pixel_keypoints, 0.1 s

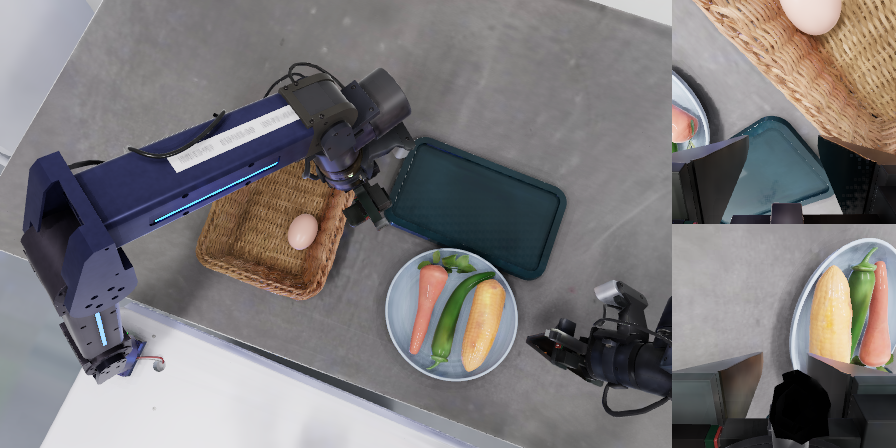R 289 171 693, -48 4 88, -81 -41 -42, 34. L 31 -41 701, 22 30 93, -47 -80 37, 50. Camera 776, -1 -24 -97

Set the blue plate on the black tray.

R788708500715689499693673501 L489374494507400494525465487
